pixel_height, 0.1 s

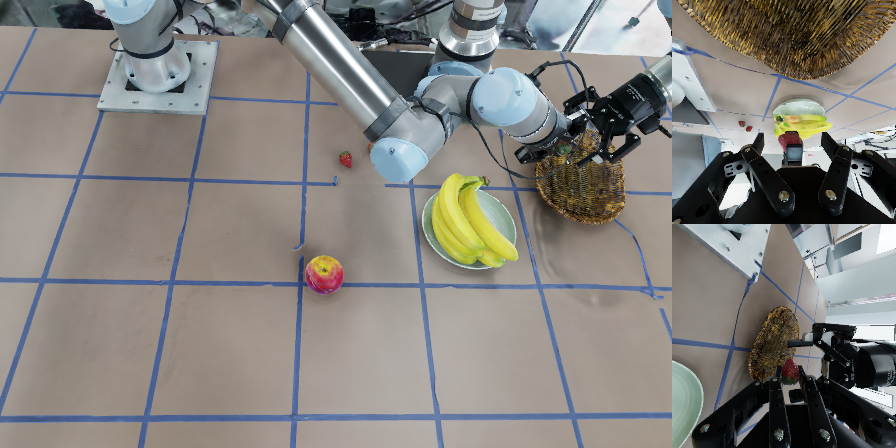R 482 631 547, 72 64 27, 61 -76 22, 28. L 489 640 550, -66 71 -25, 36 0 -93, 87. Camera 802, 6 87 49, 100 -6 0

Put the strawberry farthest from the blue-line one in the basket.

R563147168500499499472 L564148161500500500501
